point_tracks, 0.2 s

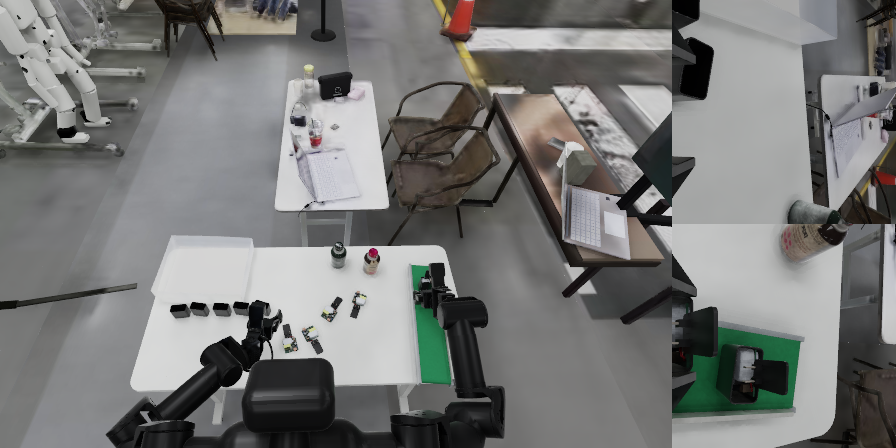R 322 254 1313, -7 2 100, 100 -6 8, 55. L -242 315 1294, 8 -36 93, 99 11 -5, 70. Camera 1307, 3 -62 -78
0: (435.9, 299.9, 1.193)
1: (414.2, 294.3, 1.310)
2: (434.4, 292.8, 1.316)
10: (259.3, 332.9, 1.182)
11: (281.0, 313.1, 1.292)
12: (256.5, 310.1, 1.296)

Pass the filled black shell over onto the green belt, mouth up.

0: (438.4, 297.7, 1.199)
1: (423.1, 291.3, 1.318)
2: (432.4, 291.2, 1.320)
10: (259.1, 332.8, 1.188)
11: (279.3, 312.5, 1.299)
12: (254.4, 310.9, 1.300)
